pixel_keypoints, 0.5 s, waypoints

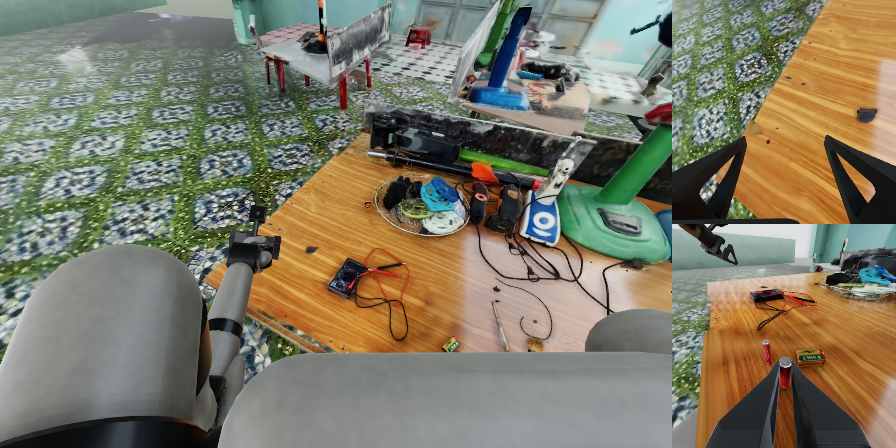R 294 339 630, -52 -44 73, 85 -38 38, 12. L -233 54 807, -15 -7 99, 98 14 16, 89. Base. Camera 739, 0 -70 -72

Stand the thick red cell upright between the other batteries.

R677790503622721505630711501 L417537500441530500404523500 B500500500
